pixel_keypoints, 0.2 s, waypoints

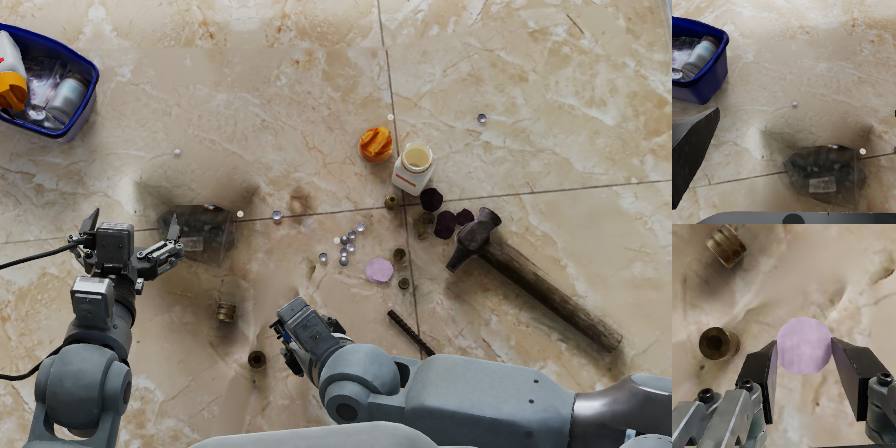R -58 159 1374, -29 -11 95, 77 -62 16, 35. L -267 -16 1240, 4 -67 74, 100 7 1, 101. Camera 1447, 0 -24 -97

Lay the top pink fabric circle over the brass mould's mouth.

R476696501440688501465652500
